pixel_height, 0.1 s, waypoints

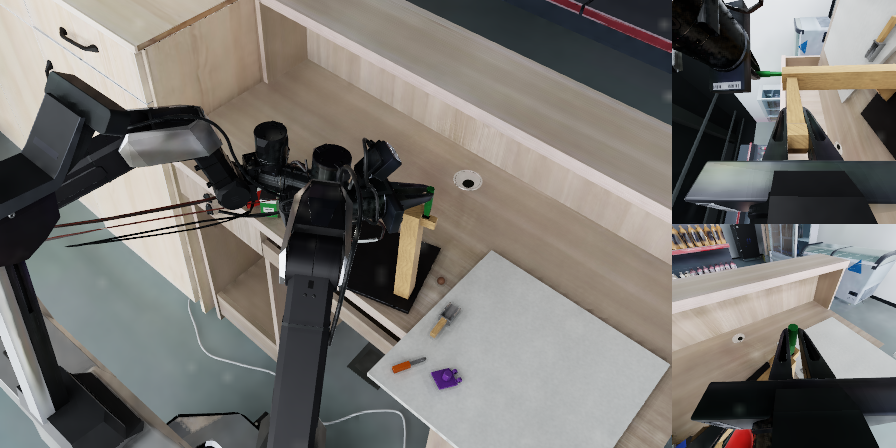R 142 781 748, 94 14 31, 31 0 -95, 11. L 43 852 803, 94 -1 -35, 1 100 0, 18. Camera 1073, 0 75 66, 100 0 0

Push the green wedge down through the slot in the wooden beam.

R424195286500500500489 L361198221500500501482
